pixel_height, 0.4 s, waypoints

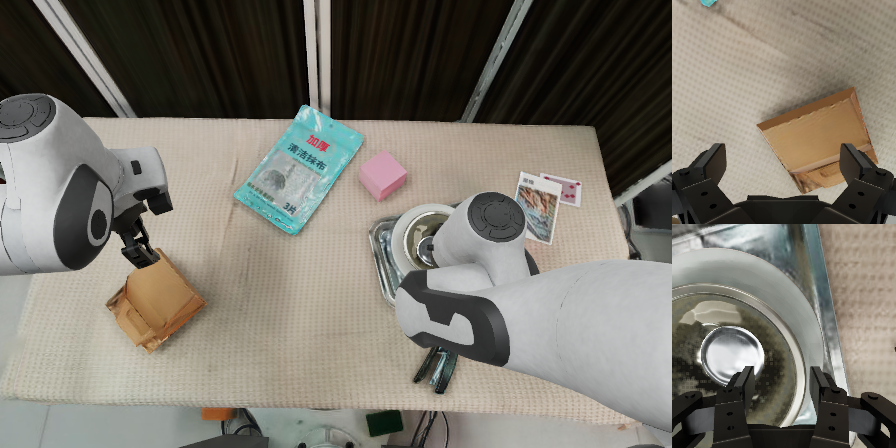R 198 833 237, 1 100 8, -1 8 -100, 42. L -308 702 259, 0 100 0, 37 0 -93, 85. Camera 892, 0 93 37, 100 -1 0

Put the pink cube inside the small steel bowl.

R440259098499501500506 L147234191500500500499
